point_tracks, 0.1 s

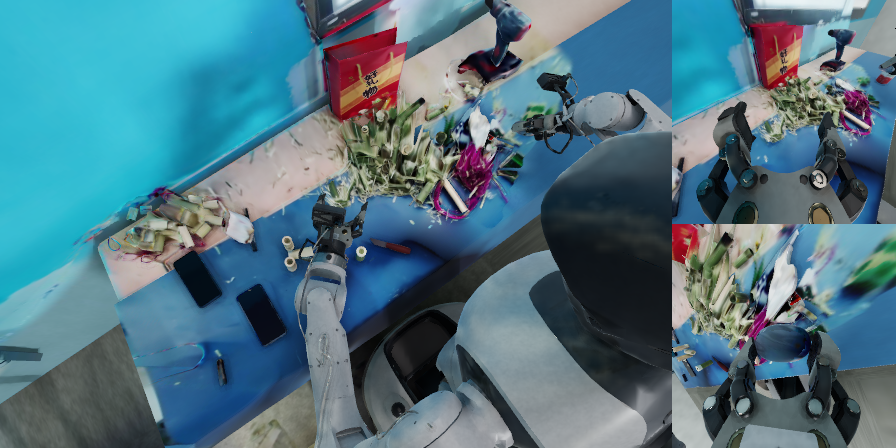R 511 -257 1126, -40 -7 92, 92 -3 40, 73. L 21 -56 991, 21 -89 40, 98 18 -11, 92. Camera 1140, 0 -31 -95
0: (564.6, 122.3, 1.016)
1: (511.9, 128.0, 1.108)
2: (537.3, 130.0, 1.145)
10: (334.2, 246.3, 0.943)
11: (367.9, 204.5, 0.985)
12: (321.9, 196.4, 0.997)

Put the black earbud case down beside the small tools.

0: (577.9, 134.6, 1.033)
1: (536.2, 135.8, 1.143)
2: (552.8, 136.0, 1.154)
10: (334.1, 246.3, 0.943)
11: (368.1, 204.5, 0.985)
12: (321.8, 196.3, 0.997)
